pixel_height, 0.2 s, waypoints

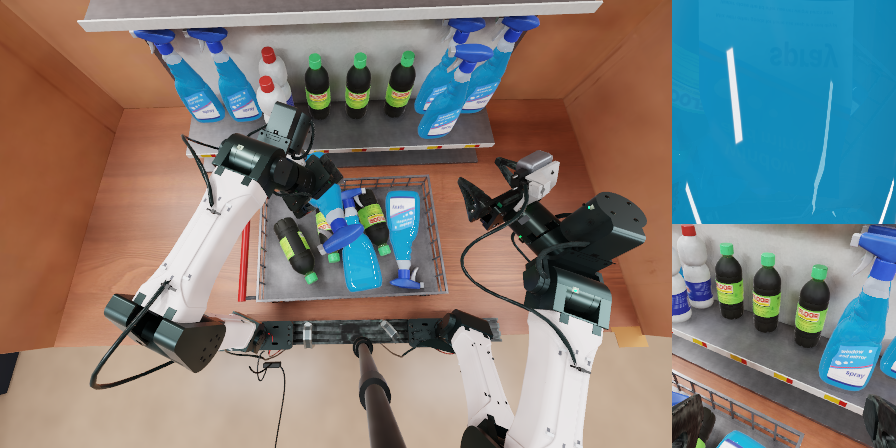R 263 442 234, -42 23 88, 89 -7 45, 79. L -29 542 243, 45 88 15, 72 -46 52, 82. Camera 792, -1 95 30, 100 1 0

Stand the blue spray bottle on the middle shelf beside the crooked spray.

R466176348509480509499 L347189266475493475460
